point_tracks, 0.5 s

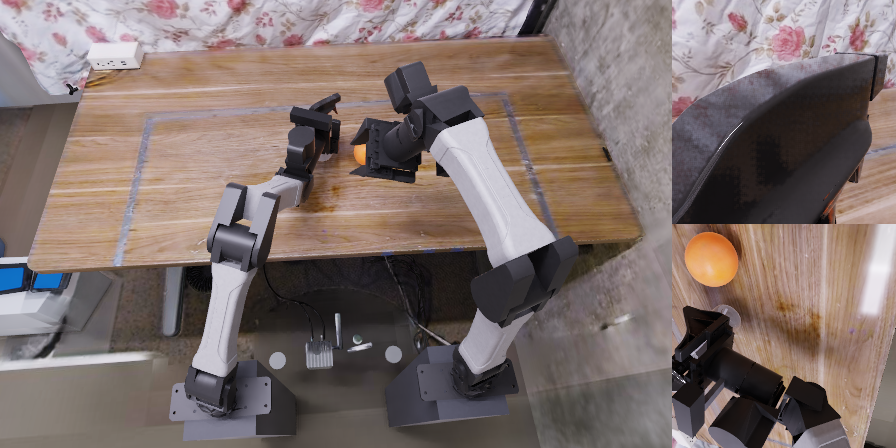R 36 -126 761, -33 13 94, -4 99 -15, 56. L -27 -254 1054, 30 -81 51, 95 27 -13, 59. Camera 873, 0 -47 -88
0: (382.4, 136.3, 0.649)
1: (355.4, 138.3, 0.767)
2: (354.2, 177.0, 0.755)
10: (310.9, 160.9, 0.993)
11: (340.2, 131.2, 1.048)
12: (311.5, 124.2, 1.059)

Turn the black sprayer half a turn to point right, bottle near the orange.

0: (382.4, 136.3, 0.649)
1: (355.4, 138.5, 0.767)
2: (354.2, 176.8, 0.755)
10: (308.3, 151.5, 0.969)
11: (341.0, 123.4, 1.022)
12: (313.7, 114.9, 1.035)
